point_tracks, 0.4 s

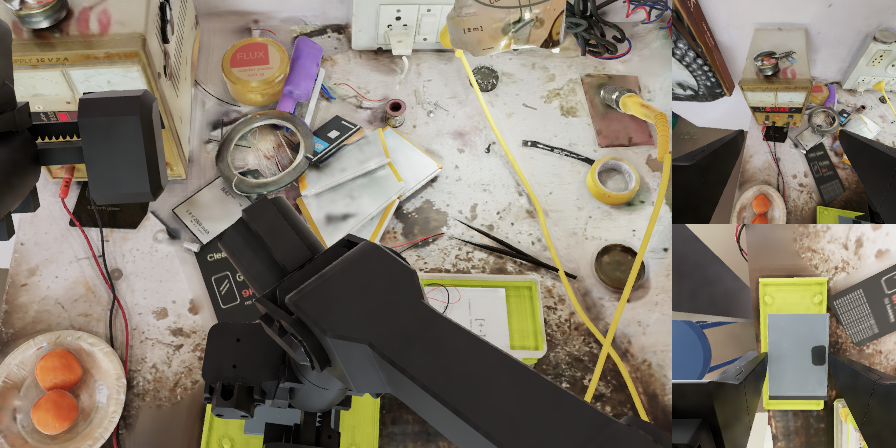R -35 155 634, -23 46 86, 7 -87 49, 53. L -198 -64 482, -6 -36 93, 100 -6 4, 86. Camera 683, 0 -48 -88
0: (326.0, 360.7, 0.532)
1: (291.2, 445.8, 0.616)
2: (299.5, 362.3, 0.652)
10: (-40.7, 183.0, 0.371)
11: (116.5, 122.0, 0.484)
12: (-47.2, 130.9, 0.480)

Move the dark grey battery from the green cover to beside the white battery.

0: (383.2, 289.1, 0.526)
1: (331.8, 371.7, 0.616)
2: (354.0, 301.9, 0.647)
10: (-40.6, 183.0, 0.371)
11: (116.6, 122.3, 0.485)
12: (-46.9, 131.1, 0.480)
